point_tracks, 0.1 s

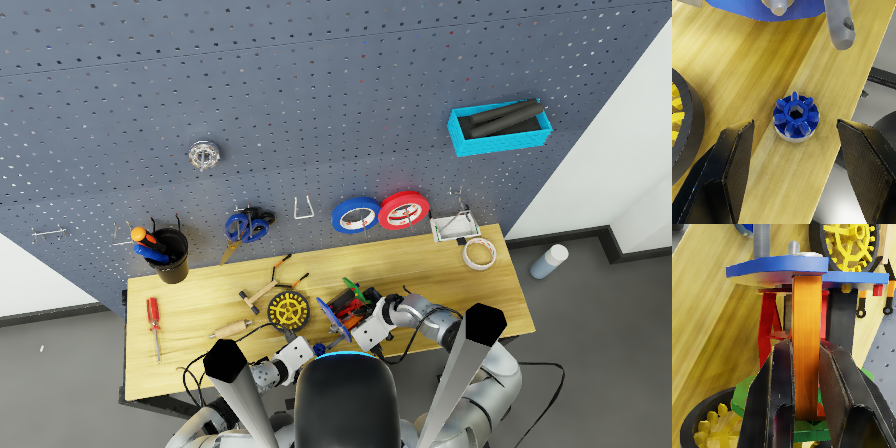R 49 201 1038, -60 22 77, -54 -82 -19, 13. L -54 289 1070, 60 -14 79, 59 75 -31, 47. Camera 1128, 1 -43 -90
0: (396.8, 312.2, 0.945)
1: (362.4, 322.3, 1.041)
2: (354.4, 310.4, 1.035)
10: (274.2, 373.6, 0.975)
11: (320.4, 365.3, 1.059)
12: (303.4, 340.5, 1.080)

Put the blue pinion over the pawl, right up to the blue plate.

0: (396.7, 312.2, 0.945)
1: (360.9, 319.9, 1.039)
2: (356.0, 312.7, 1.036)
10: (273.8, 374.3, 0.977)
11: (320.1, 366.1, 1.061)
12: (302.3, 342.0, 1.084)
